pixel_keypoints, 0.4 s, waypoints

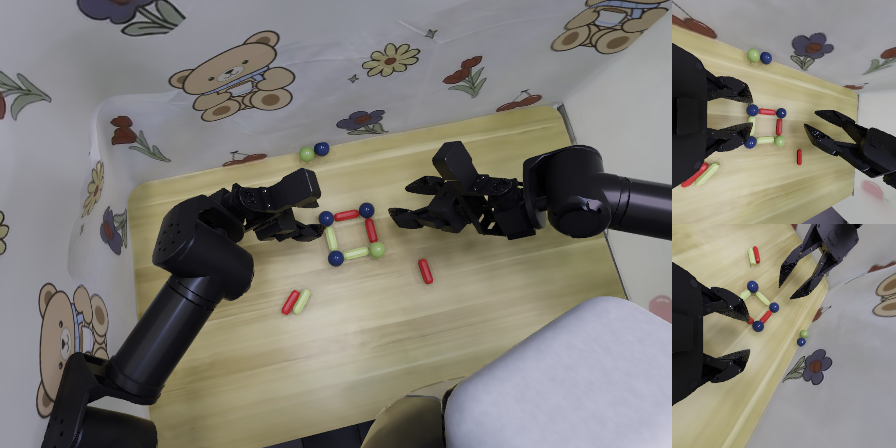R 127 -48 896, -56 -11 82, 60 -73 31, 55. L -37 -15 889, 53 1 85, 29 94 -20, 37. Camera 956, 0 -22 -98

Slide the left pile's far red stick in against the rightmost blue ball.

R609471500552487499575442501 L444488500488512498479467500
